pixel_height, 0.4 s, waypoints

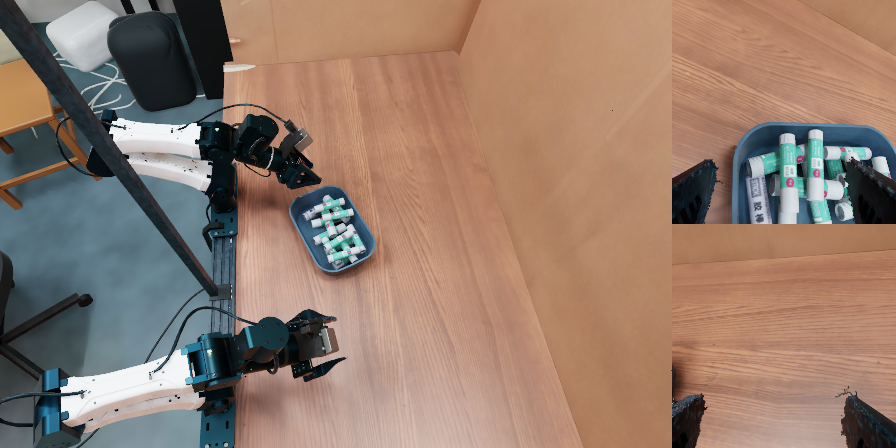R -8 858 234, 84 46 28, 25 13 -96, 70. L -63 878 657, 84 54 6, 29 -35 -89, 70. Camera 1034, -1 87 50, 100 1 0

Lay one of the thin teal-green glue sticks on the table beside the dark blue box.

R348301194497492541484 L322173166429468537483
